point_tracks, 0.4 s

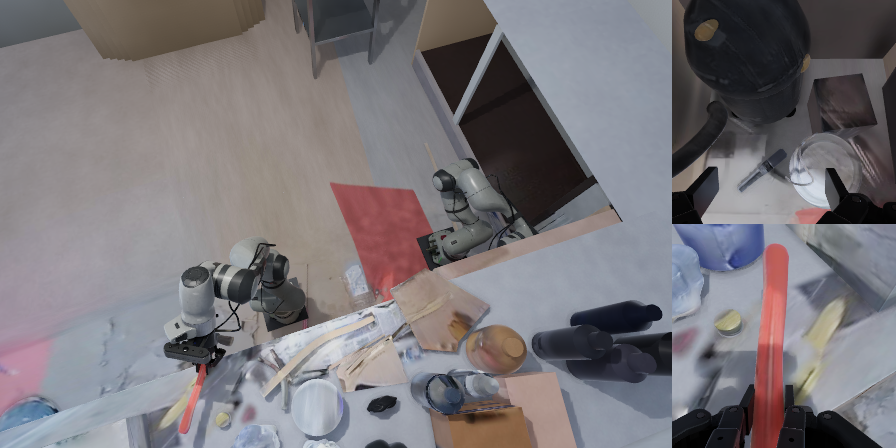R -398 434 1152, -12 87 48, -98 -18 7, 26. L 805 340 1713, 15 72 67, -95 29 -10, 88. Camera 2207, 0 -35 -94
0: (201.6, 339.6, 1.094)
1: (210.9, 370.2, 1.150)
2: (196.1, 367.1, 1.153)
10: (520.9, 283.6, 1.632)
11: (505.3, 304.0, 1.707)
12: (527.0, 296.5, 1.718)

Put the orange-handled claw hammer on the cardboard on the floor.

0: (208.7, 320.4, 1.111)
1: (212.6, 351.2, 1.165)
2: (206.2, 349.8, 1.167)
